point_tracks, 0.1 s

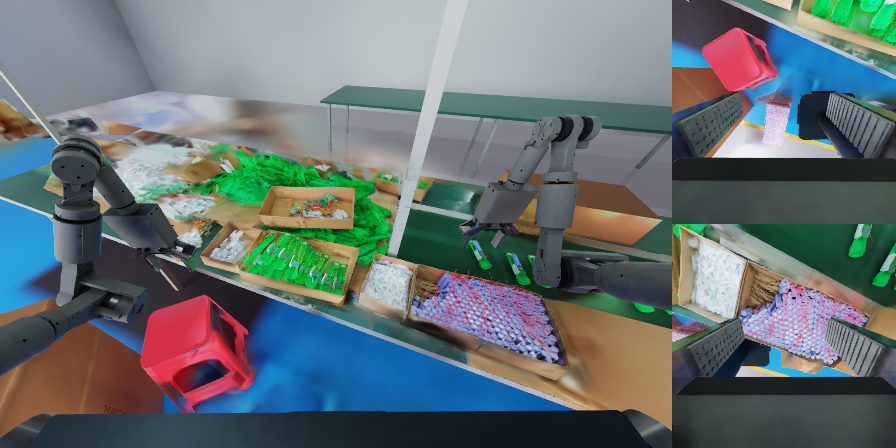R 408 63 652, 1 76 65, 100 -3 2, 81. L -417 116 598, 2 74 67, 100 0 -3, 81. Base. Camera 774, -1 -75 -66
0: (497.7, 212.8, 0.573)
1: (461.1, 246.4, 0.651)
2: (495.7, 245.3, 0.653)
10: (151.1, 236.2, 0.517)
11: (195.9, 268.4, 0.596)
12: (158.3, 268.3, 0.599)
base: (0.000, 0.000, 0.000)

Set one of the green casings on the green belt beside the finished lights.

10: (150.9, 236.3, 0.517)
11: (195.7, 268.5, 0.596)
12: (158.2, 268.4, 0.599)
base: (0.010, -0.001, 0.013)
